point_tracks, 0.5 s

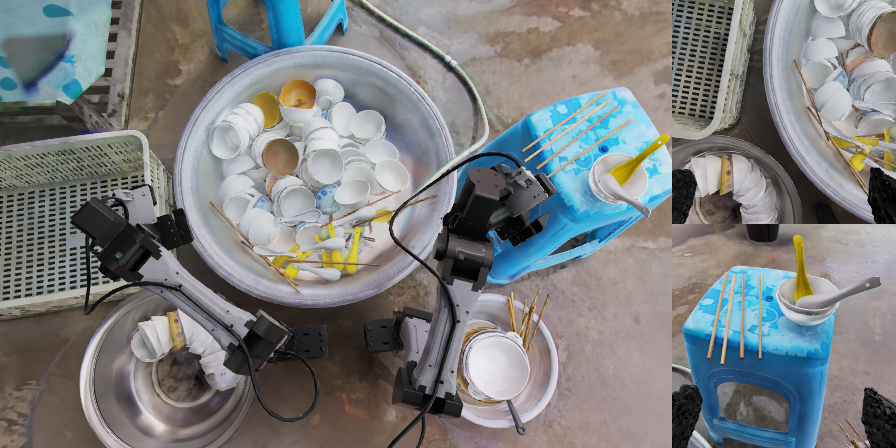R 356 -52 818, 83 -31 47, 47 84 -27, 90. L -356 12 899, -14 -17 97, 95 -31 8, 94. Camera 1418, 0 -27 -96
0: (485.3, 215.2, 0.762)
1: (511.5, 171.4, 0.833)
2: (546.7, 220.6, 0.803)
10: (143.7, 242.5, 0.782)
11: (187.9, 221.2, 0.904)
12: (133.0, 238.5, 0.895)

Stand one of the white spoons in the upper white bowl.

0: (484.8, 217.1, 0.762)
1: (510.6, 171.1, 0.831)
2: (546.3, 220.8, 0.804)
10: (143.9, 242.5, 0.782)
11: (188.0, 221.2, 0.904)
12: (133.1, 238.5, 0.895)
